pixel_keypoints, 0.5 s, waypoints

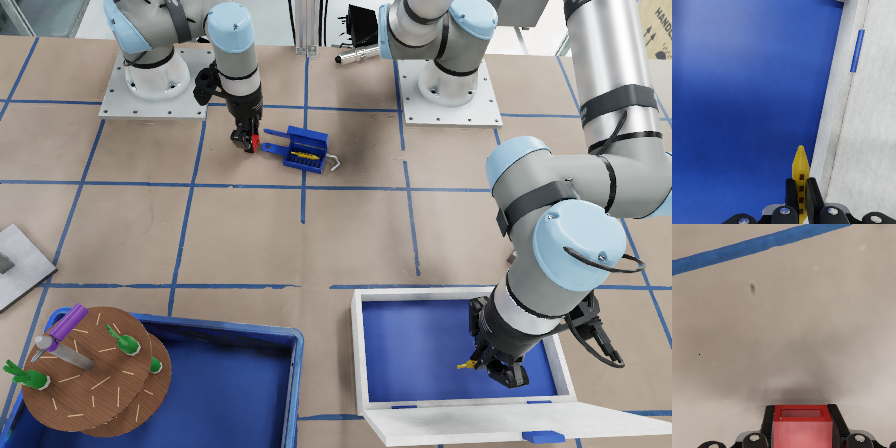R -197 -190 1014, -6 50 87, 24 -84 49, 39. L 217 203 652, -3 61 79, 22 77 -59, 10. Camera 813, 6 -50 -86

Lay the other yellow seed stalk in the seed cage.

R410322500415383510417373491 L565582618550620631549602614
